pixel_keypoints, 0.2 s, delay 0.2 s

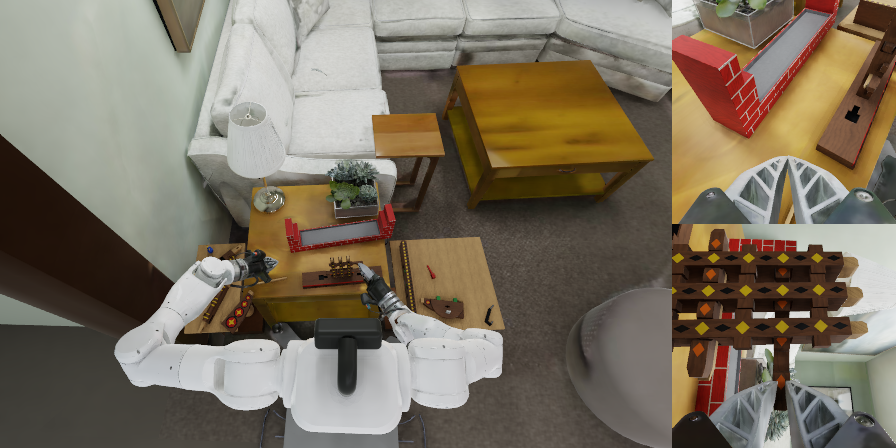R 101 157 1359, -56 -72 42, -2 -49 -87, 12. L -232 149 1344, 59 -6 81, 62 67 -40, 0. Camera 1389, -1 -50 -87

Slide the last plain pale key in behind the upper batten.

R543597500524562496524559503 L415566500
